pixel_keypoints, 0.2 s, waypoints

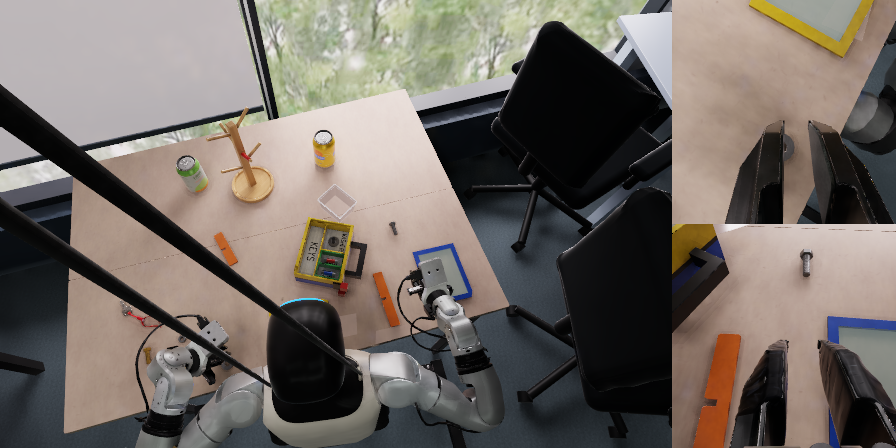R 197 118 994, -26 -46 85, 95 -29 13, 18. L -247 285 910, 43 10 90, 67 63 -39, 13. Camera 1041, -2 -46 -89

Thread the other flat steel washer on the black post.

R603618500572576499588568500 L343740529383718534374708528
